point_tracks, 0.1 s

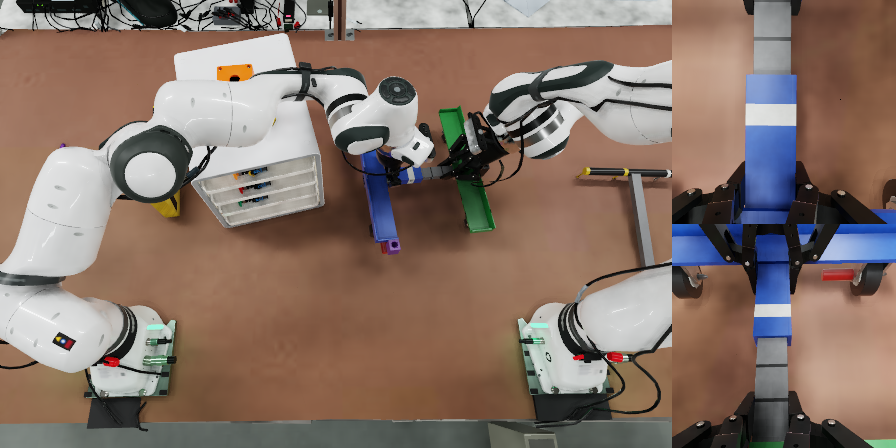R 294 -143 1084, -61 34 71, -12 -93 35, 30. L 146 -126 1076, 10 36 93, 13 92 -37, 39. Camera 1039, -1 -36 -93
0: (483.5, 150.0, 0.999)
1: (446.6, 179.3, 1.076)
2: (442.6, 162.9, 1.093)
10: (391.7, 153.6, 0.964)
11: (392.4, 186.8, 1.065)
12: (388.3, 167.4, 1.087)

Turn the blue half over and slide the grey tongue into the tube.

0: (485.6, 149.7, 0.998)
1: (447.6, 174.3, 1.081)
2: (446.0, 167.7, 1.088)
10: (391.3, 153.8, 0.962)
11: (390.4, 180.2, 1.070)
12: (389.0, 173.6, 1.077)
